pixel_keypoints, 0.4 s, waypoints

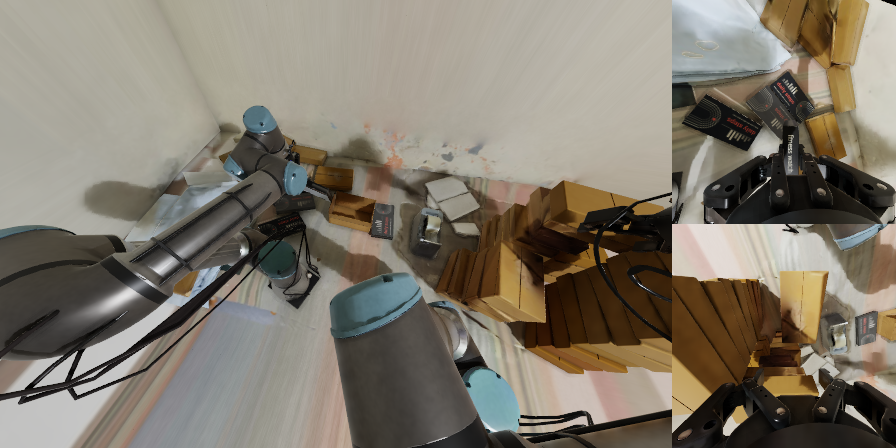R 586 28 407, 25 20 95, -85 -42 32, 87. L -171 -194 781, 10 24 96, 44 -88 18, 24. Camera 760, 0 -60 -80

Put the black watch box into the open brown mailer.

L481372431481410427479415423
